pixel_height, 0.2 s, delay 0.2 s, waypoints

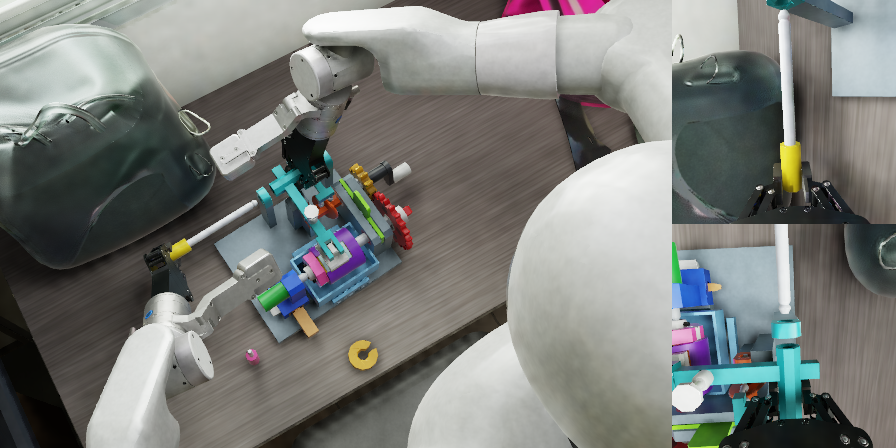R -55 1098 446, -21 97 -14, -56 0 83, 20. L -228 1100 323, -17 68 71, 39 71 -59, 18. Camera 1220, 0 95 32, 100 0 0

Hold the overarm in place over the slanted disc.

R298175119500499500480 L171257119500500500482
